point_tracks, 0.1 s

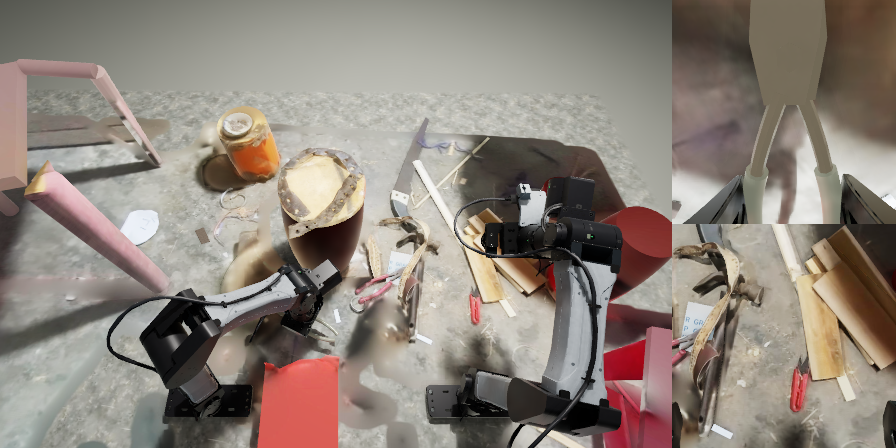R 359 34 771, -2 4 100, 100 0 2, 98. L -80 249 950, -1 52 85, 43 -77 47, 46. Camera 994, 1 -52 -86
0: (541.8, 240.7, 0.651)
1: (480.3, 240.2, 0.770)
2: (536.4, 240.3, 0.772)
10: (301.3, 305.5, 0.847)
11: (310.7, 309.9, 0.965)
12: (298.5, 332.9, 0.934)

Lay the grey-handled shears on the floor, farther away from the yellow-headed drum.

10: (299.9, 304.8, 0.849)
11: (305.1, 316.9, 0.956)
12: (301.3, 323.8, 0.947)
